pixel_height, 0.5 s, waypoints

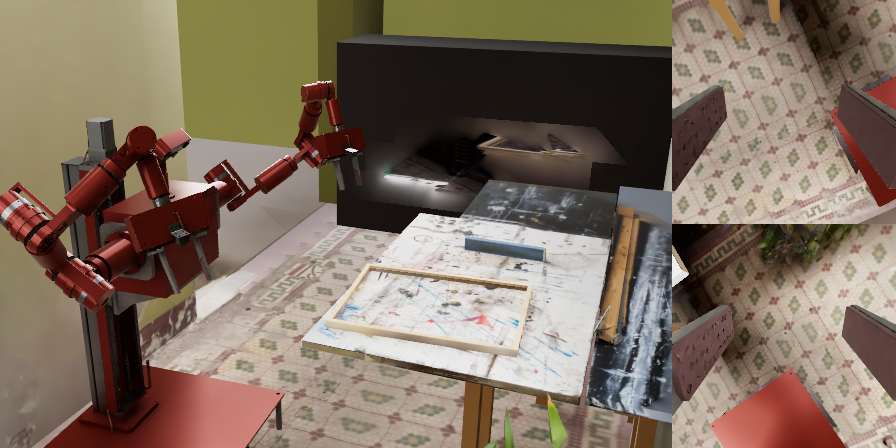R -300 648 1427, 34 91 -25, -80 14 -58, 67. L 46 692 2266, 22 94 -25, -73 -1 -68, 67. Base. Head 5 45. Camera 804, 0 34 94, 100 0 0

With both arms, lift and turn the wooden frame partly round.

R192281156500500500499 L350184112500500500499 B524494500 E500499
